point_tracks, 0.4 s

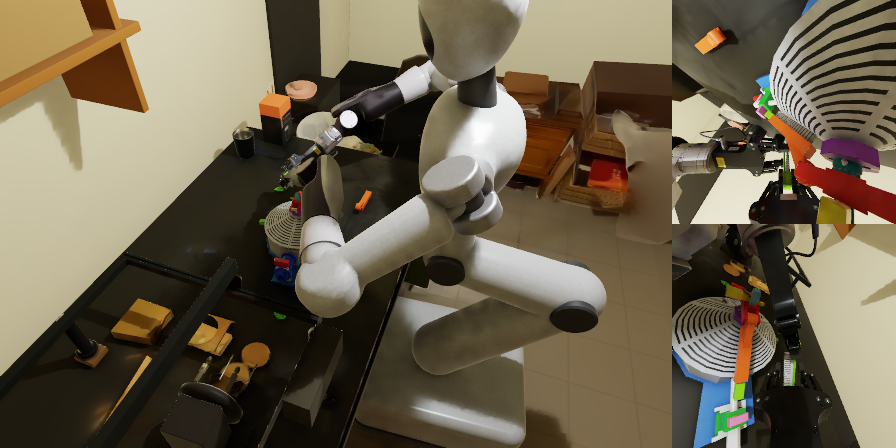R -142 -141 1351, -69 70 -19, -70 -71 -9, 33. L -145 -143 1307, -36 -11 93, -69 69 -19, 14. Camera 976, 0 -72 -69
0: (316.8, 151.9, 1.374)
1: (295.7, 184.2, 1.354)
2: (283.6, 171.9, 1.349)
10: (298.7, 176.2, 1.196)
11: (283.0, 179.9, 1.303)
12: (291.2, 172.1, 1.310)

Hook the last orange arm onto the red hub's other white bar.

0: (321.2, 147.8, 1.378)
1: (300.2, 179.9, 1.357)
2: (288.1, 167.6, 1.353)
10: (298.6, 176.2, 1.196)
11: (284.7, 178.3, 1.305)
12: (289.5, 173.7, 1.309)
